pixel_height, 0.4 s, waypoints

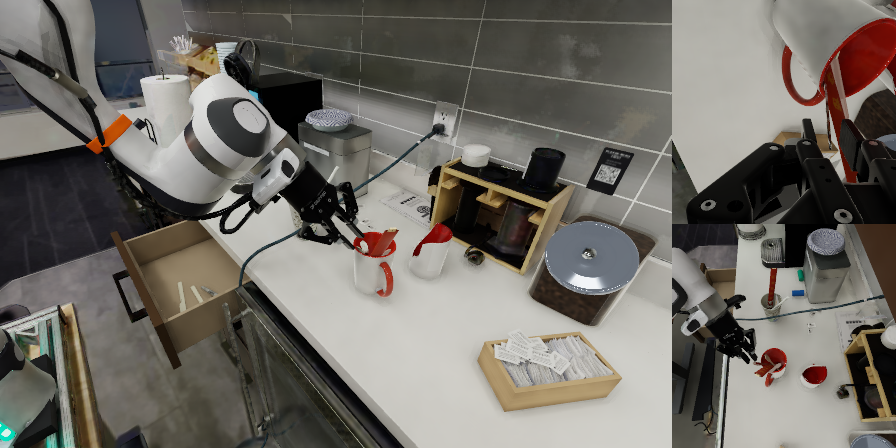R 33 359 495, 65 75 -8, 61 -46 64, 25. Camera 722, 0 55 83, 100 -1 0

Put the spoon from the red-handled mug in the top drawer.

R363243350501500500500
